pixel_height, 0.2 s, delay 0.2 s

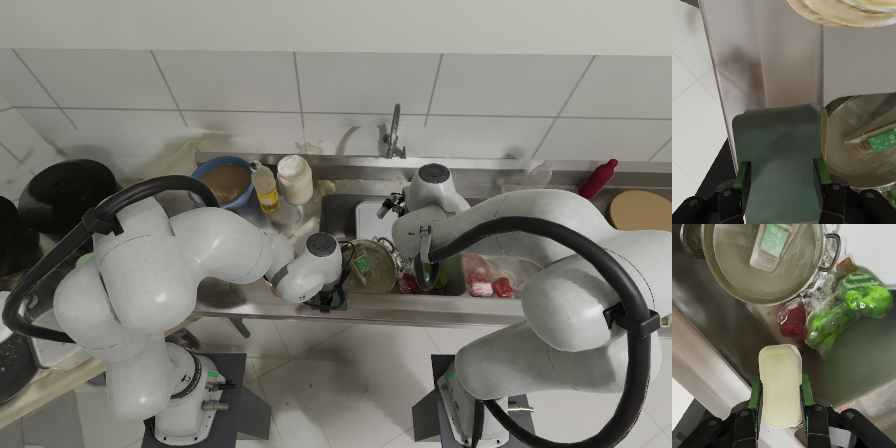R 205 1000 538, 1 100 0, 56 0 83, 35. L -45 1098 416, 1 100 0, 9 0 100, 56. Camera 1129, -2 85 53, 100 2 0

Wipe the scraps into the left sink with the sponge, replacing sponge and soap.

R412247128500500500465 L329300023500499499460
